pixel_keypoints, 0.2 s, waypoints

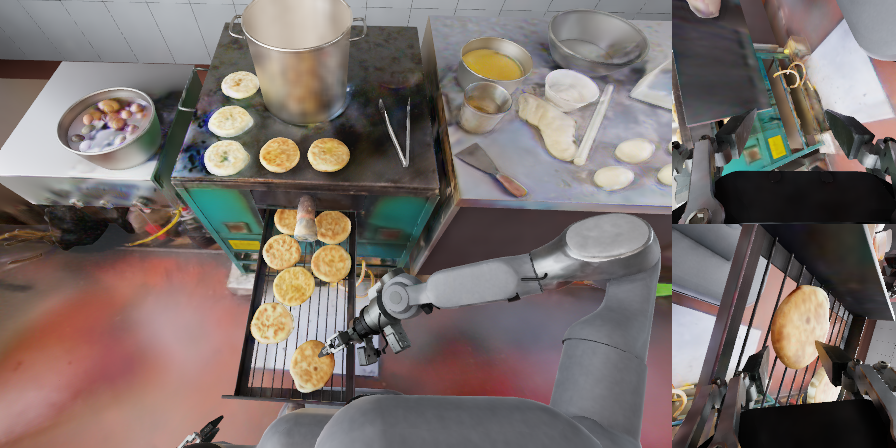R -19 338 844, -57 62 55, -69 1 -73, 55. L -300 513 815, 55 -33 77, -33 76 56, 76. Camera 948, 0 -48 -88

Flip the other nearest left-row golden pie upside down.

R523660501507682506485697499 L340858500381809500386787500
